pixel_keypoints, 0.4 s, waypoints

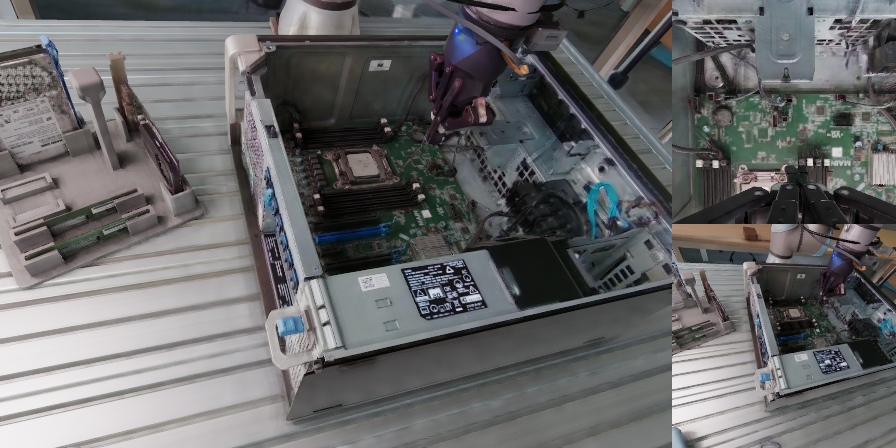R 132 -118 586, -18 57 80, 26 81 -52, 1. Camera 497, 18 -58 -80

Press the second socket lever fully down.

R594254472560368475564382478
